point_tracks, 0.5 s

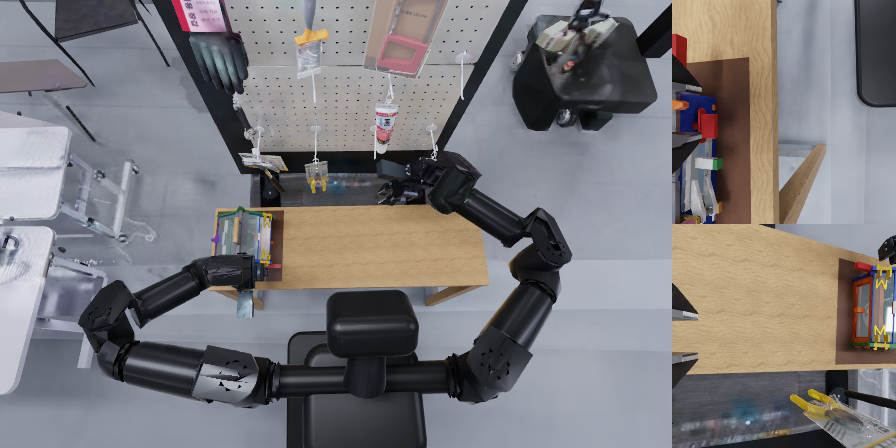R 150 -83 1127, -50 30 81, -6 -95 32, 25. L -257 162 1199, 0 14 99, -100 1 0, 30. Camera 1354, 0 -32 -95
0: (409.8, 182.2, 1.029)
1: (384.9, 204.1, 1.119)
2: (383.5, 190.8, 1.134)
10: (249.7, 272.4, 1.080)
11: (251.0, 272.8, 1.199)
12: (266.0, 272.7, 1.199)

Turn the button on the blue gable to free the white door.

0: (409.8, 182.2, 1.029)
1: (384.9, 204.2, 1.119)
2: (383.5, 190.7, 1.134)
10: (250.7, 273.0, 1.101)
11: (251.6, 273.6, 1.220)
12: (266.4, 273.4, 1.220)
